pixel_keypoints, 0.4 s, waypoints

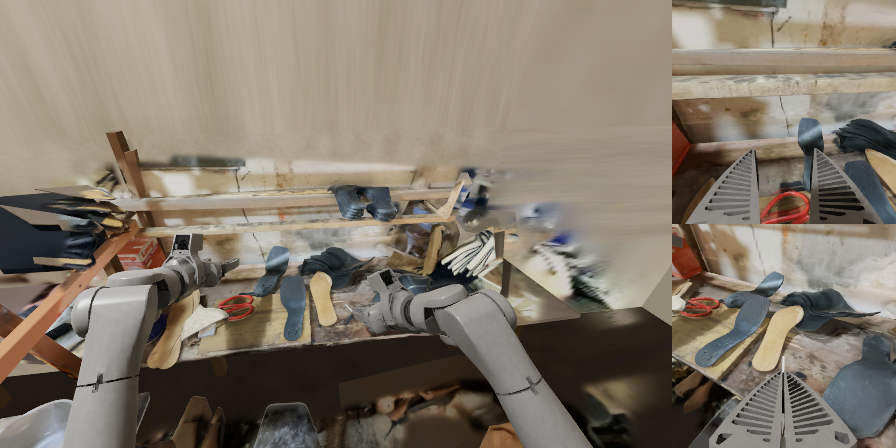R 55 241 748, -43 28 86, 83 -26 49, 0. L -325 109 776, 1 -2 100, 100 0 -1, 72. Base. Camera 642, -1 -89 -46

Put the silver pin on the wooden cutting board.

R493631547470634534476630535 L367569500405556500371557500 B500500500
